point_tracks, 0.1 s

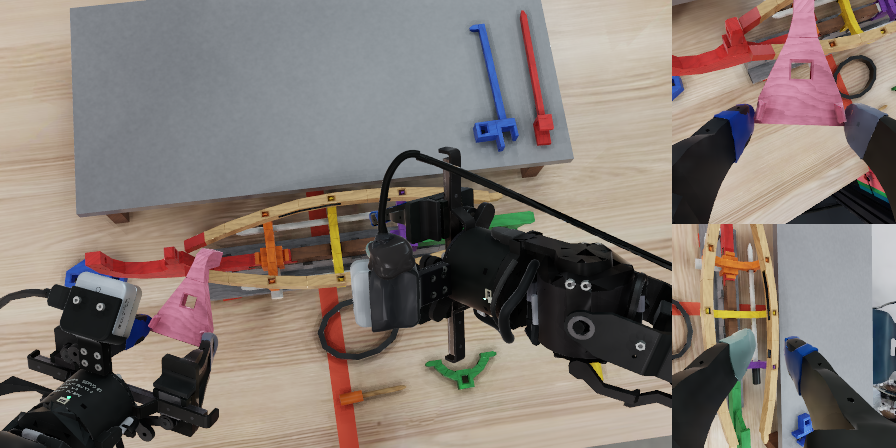R 35 8 643, -61 -21 76, -7 -95 -32, 22. L -135 93 668, 39 -37 84, 92 21 -33, 57. Camera 824, 0 -26 -97
0: (489.9, 271.9, 0.552)
1: (379.9, 257.8, 0.650)
2: (377.3, 209.7, 0.636)
10: (85.9, 413.9, 0.567)
11: (217.7, 344.8, 0.655)
12: (140.1, 321.4, 0.681)

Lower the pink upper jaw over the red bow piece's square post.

0: (478.6, 279.7, 0.554)
1: (368.8, 260.6, 0.651)
2: (363.9, 213.8, 0.634)
10: (89.0, 371.0, 0.564)
11: (223.0, 313.4, 0.650)
12: (159.9, 290.3, 0.675)
